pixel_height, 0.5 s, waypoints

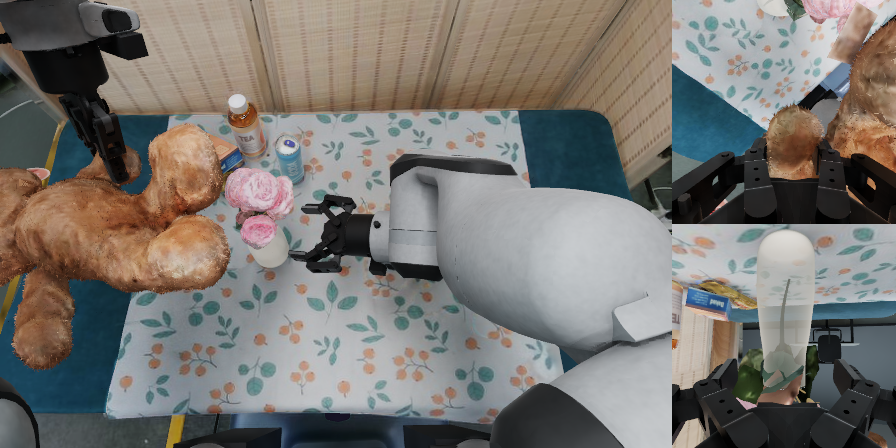R -83 712 291, -91 36 21, -22 0 -97, 85. L -316 472 293, 3 86 -51, 72 -37 -58, 36. Camera 880, -2 92 39, 100 2 0

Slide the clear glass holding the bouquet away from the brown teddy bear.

R262231137500500500499 L110163408499500500464
